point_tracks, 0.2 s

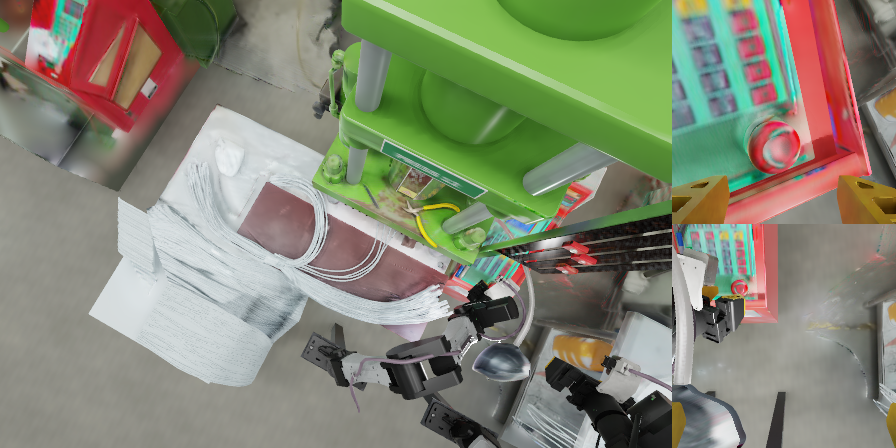R 525 325 759, 20 -26 94, 88 46 -6, 94. L 477 212 1071, 60 -20 78, 65 69 -32, 49. Camera 1107, 0 -16 -99
0: (608.7, 418.0, 0.646)
1: (554.9, 361.7, 0.762)
2: (603.9, 387.6, 0.755)
10: (481.6, 308.6, 0.978)
11: (501.7, 302.1, 1.060)
12: (483.8, 285.0, 1.082)

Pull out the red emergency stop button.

10: (481.3, 308.4, 0.983)
11: (500.9, 302.1, 1.065)
12: (483.0, 285.0, 1.088)
